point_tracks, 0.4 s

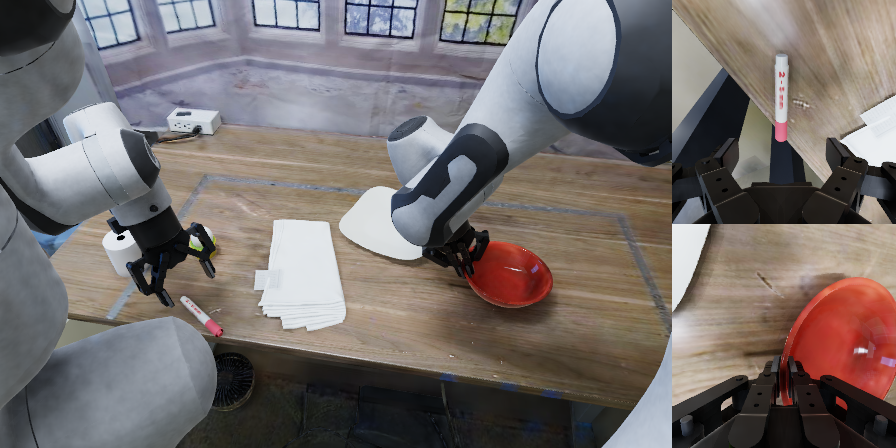R 251 87 866, 43 72 55, 89 -24 -39, 6. L -260 112 790, 31 84 44, 67 -52 53, 78. Camera 703, 0 -74 -67
0: (446.7, 224.4, 0.801)
1: (458.3, 269.9, 0.871)
2: (471.8, 267.2, 0.861)
10: (157.3, 230.7, 0.737)
11: (212.3, 271.4, 0.816)
12: (166.0, 304.1, 0.764)

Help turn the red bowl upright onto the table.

0: (444.7, 224.7, 0.813)
1: (458.3, 268.7, 0.883)
2: (468.4, 266.8, 0.875)
10: (159.5, 233.0, 0.749)
11: (211.2, 273.2, 0.831)
12: (165.4, 304.7, 0.778)
